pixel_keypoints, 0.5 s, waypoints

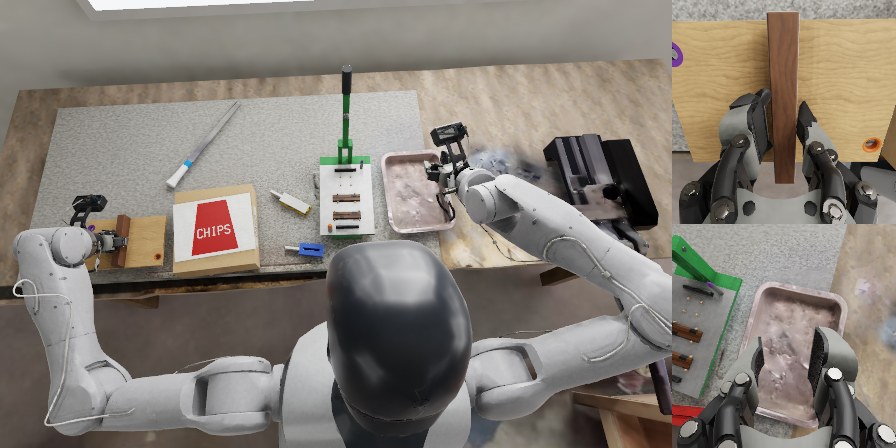R 248 -156 926, -28 -45 85, 94 -28 16, 41. L -587 47 993, -2 0 100, 100 -6 2, 22. Camera 1015, -1 -34 -94

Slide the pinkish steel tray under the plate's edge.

R632461600605449607624446598 L265534530296530527287531527
